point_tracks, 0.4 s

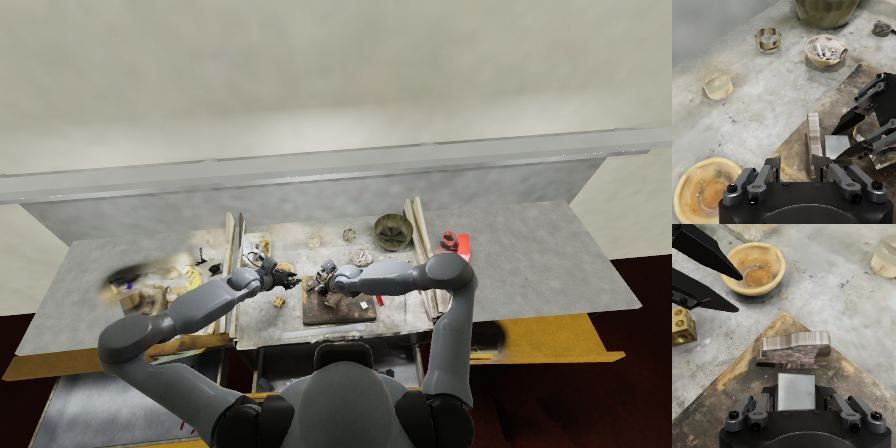R -61 267 1340, -34 27 90, 70 -57 43, 40. L -151 214 1283, 49 9 87, 71 54 -46, 34. Camera 1258, -2 -63 -78
0: (330.9, 285.4, 1.232)
1: (316.2, 292.8, 1.328)
2: (326.6, 283.4, 1.353)
10: (278.7, 279.4, 1.179)
11: (302.4, 281.9, 1.271)
12: (293.6, 273.6, 1.295)

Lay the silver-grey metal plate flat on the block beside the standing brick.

0: (329.8, 286.3, 1.234)
1: (315.8, 293.1, 1.331)
2: (325.0, 284.8, 1.354)
10: (278.6, 279.3, 1.179)
11: (302.5, 281.9, 1.271)
12: (293.5, 273.5, 1.295)
